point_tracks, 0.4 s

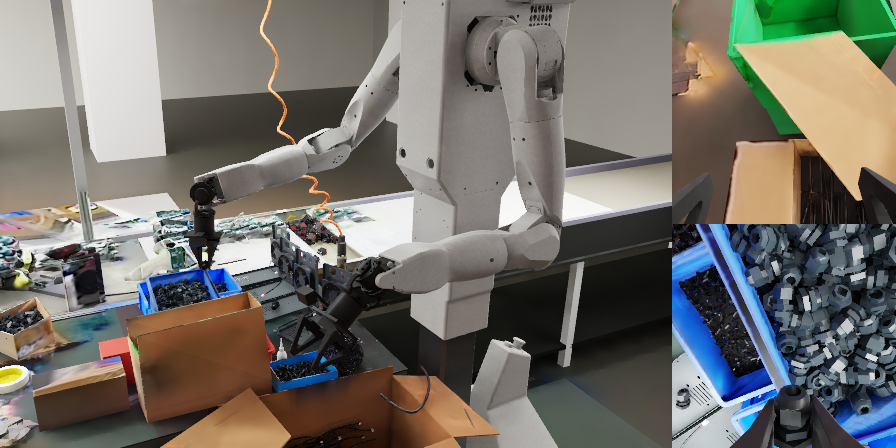R -373 115 1864, -2 98 21, -100 -3 1, 21. L -59 261 1277, -64 73 -23, -48 -15 86, 89. Base. Head -20 60. Camera 958, 0 -94 -34
0: (204.3, 223.4, 1.838)
1: (212.2, 264.7, 1.863)
2: (197.8, 264.3, 1.864)
10: (345.0, 310.5, 1.304)
11: (294.0, 348.5, 1.324)
12: (318.6, 367.0, 1.230)
base: (0.000, 0.000, 0.000)
head: (-0.344, 1.055)

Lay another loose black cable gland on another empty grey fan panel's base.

0: (220.6, 216.5, 1.909)
1: (223.7, 256.9, 1.930)
2: (215.0, 255.9, 1.934)
10: (345.1, 310.6, 1.304)
11: (294.1, 348.7, 1.324)
12: (318.7, 367.1, 1.230)
base: (0.000, 0.000, 0.003)
